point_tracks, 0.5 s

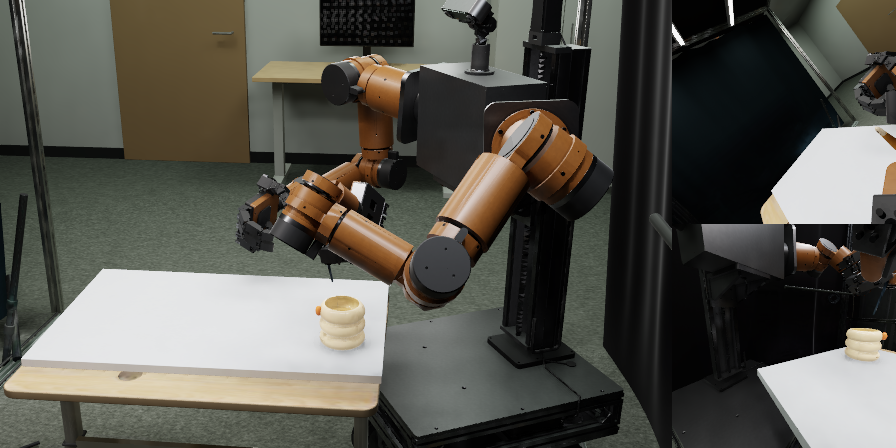R -138 3 2060, 77 25 -58, 48 -83 28, 76, tips -97 -68 154, -121 -146 154, -97 -166 152, -37 -90 42, -19 -109 35. L -34 34 1753, -87 11 47, 41 -34 84, 8, tips -95 83 139, -81 93 137, -52 101 133, -37 91 42, -19 109 35. Camera 879, 0 -94 -34
0: (250.5, 214.2, 2.130)
1: (273.9, 240.6, 2.047)
2: (292.1, 210.2, 2.073)
3: (-0.097, -0.068, 0.154)
4: (-0.121, -0.146, 0.154)
5: (-0.097, -0.166, 0.152)
6: (-0.037, -0.090, 0.042)
7: (-0.019, -0.109, 0.035)
10: (368.8, 233.7, 1.696)
11: (323.3, 237.2, 1.765)
12: (317.8, 241.7, 1.741)
13: (-0.095, 0.083, 0.139)
14: (-0.081, 0.093, 0.137)
15: (-0.052, 0.101, 0.133)
16: (-0.037, 0.091, 0.042)
17: (-0.019, 0.109, 0.035)

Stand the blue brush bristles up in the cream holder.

0: (250.6, 214.2, 2.130)
1: (274.1, 240.5, 2.047)
2: (292.1, 210.3, 2.073)
6: (-0.038, -0.091, 0.042)
10: (371.9, 239.1, 1.688)
11: (326.5, 242.0, 1.758)
12: (321.0, 246.0, 1.735)
13: (-0.096, 0.083, 0.139)
14: (-0.082, 0.094, 0.137)
17: (-0.019, 0.109, 0.034)
